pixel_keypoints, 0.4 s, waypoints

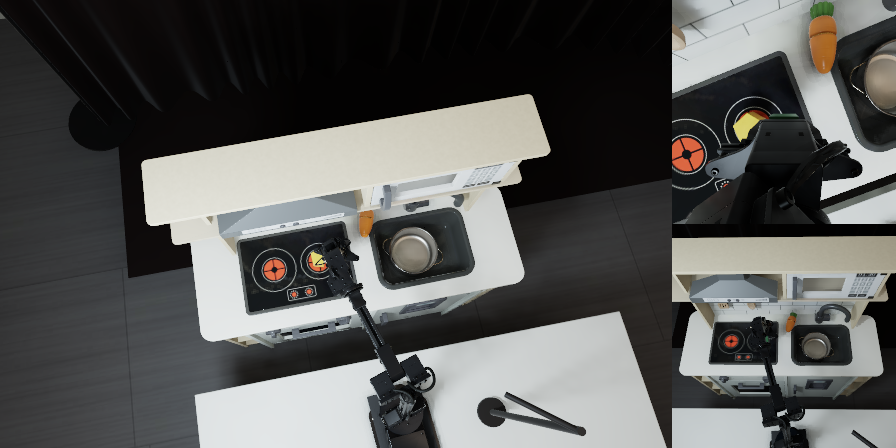R 3 70 1182, 4 2 100, 98 18 -4, 25. Camera 1308, 0 -29 -96

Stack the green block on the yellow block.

R479546509477542508491546508
